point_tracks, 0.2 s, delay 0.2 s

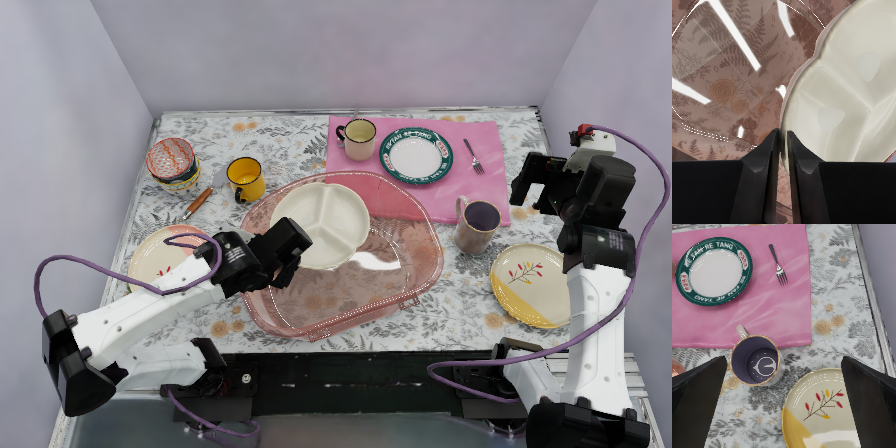R 386 -75 818, 7 -57 82, 99 12 0, 91. L -88 77 870, 2 -6 100, 39 -92 -7, 5. Camera 958, -2 -51 -86
0: (564.4, 220.1, 0.720)
1: (512.5, 180.5, 0.819)
2: (571.0, 187.7, 0.818)
10: (283.4, 273.2, 0.750)
11: (294.2, 256.9, 0.869)
12: (289.3, 268.5, 0.871)

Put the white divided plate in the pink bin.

0: (564.4, 220.0, 0.720)
1: (512.5, 180.4, 0.818)
2: (571.1, 187.7, 0.818)
10: (302.2, 283.7, 0.800)
11: (310.5, 269.8, 0.919)
12: (305.7, 277.9, 0.920)
